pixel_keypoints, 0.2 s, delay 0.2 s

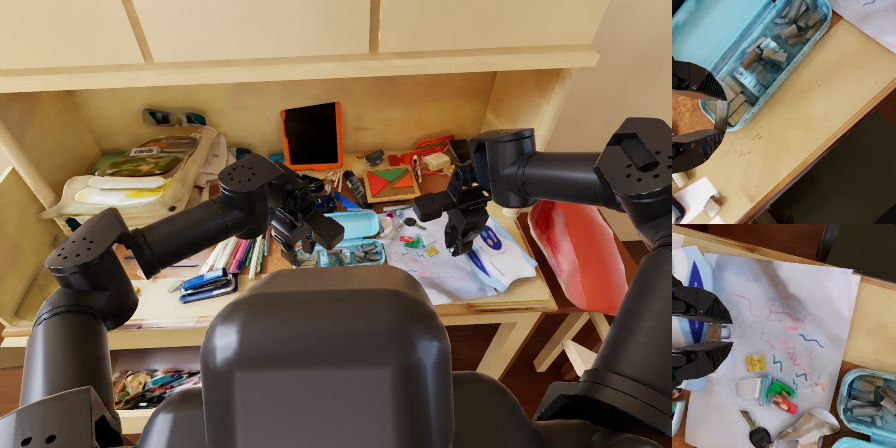R 277 54 954, 2 68 74, -32 -69 65, 20. L -82 72 948, 4 62 78, -68 59 -44, 32. Camera 803, -3 -68 -74

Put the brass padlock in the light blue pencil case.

R629479498621538505616529491 L491504518491549531499545510
